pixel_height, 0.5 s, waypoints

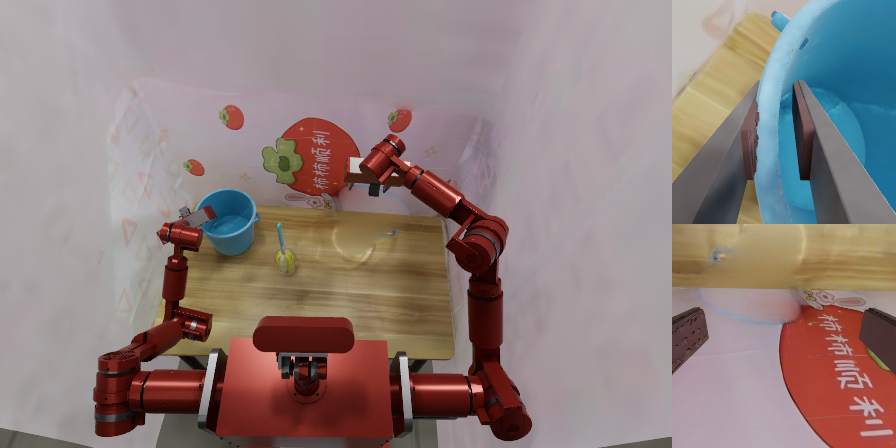R 111 873 721, -9 92 38, -100 -10 0, 94. L -437 1103 757, -4 75 66, 88 -29 39, 14. Camera 1264, 2 83 56, 100 -2 0

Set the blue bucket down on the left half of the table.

R367187391500500500499 L200221156501500499486
